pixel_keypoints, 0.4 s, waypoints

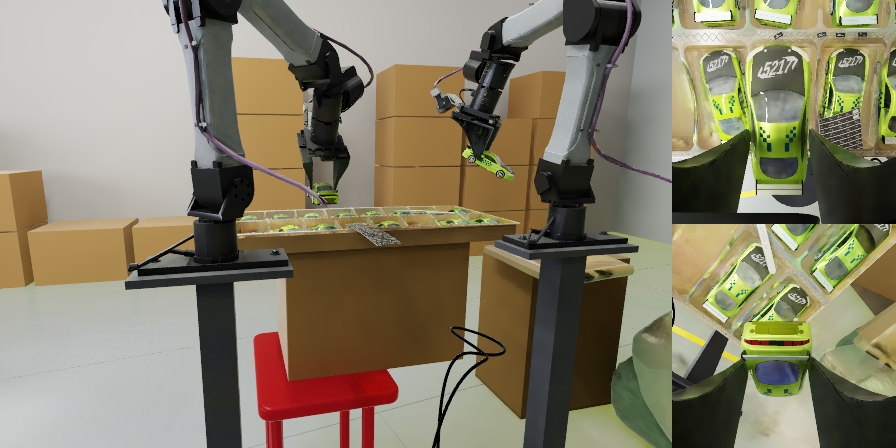R 346 -175 987, -27 87 42, 54 -23 81, 50. L -30 -90 889, -11 71 70, 98 -5 20, 49. Camera 181, 0 -98 -18

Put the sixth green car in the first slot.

R622346521603420516618422487 L414371450429439459407441465
